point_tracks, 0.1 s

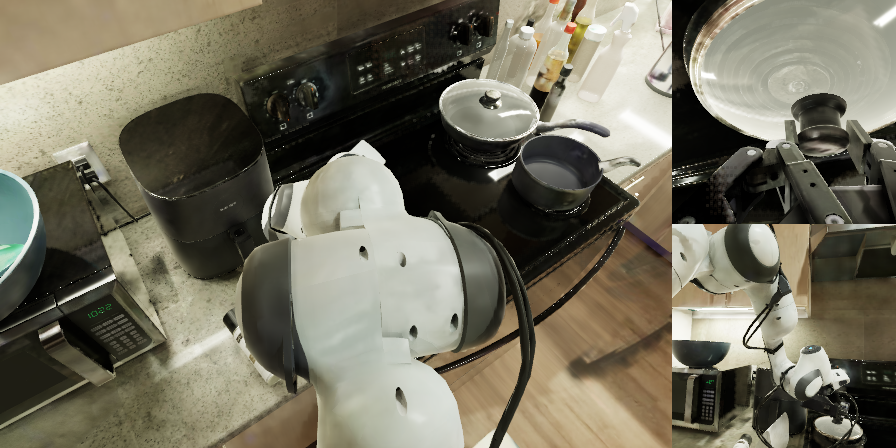R 10 -83 1016, -3 -2 100, -100 5 -3, 40. Camera 883, 0 -60 -80
0: (342.7, 185.4, 0.896)
1: (353.0, 188.4, 1.017)
2: (327.4, 189.6, 1.015)

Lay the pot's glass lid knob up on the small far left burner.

0: (344.9, 183.5, 0.906)
1: (346.9, 185.8, 1.026)
2: (338.4, 186.1, 1.026)
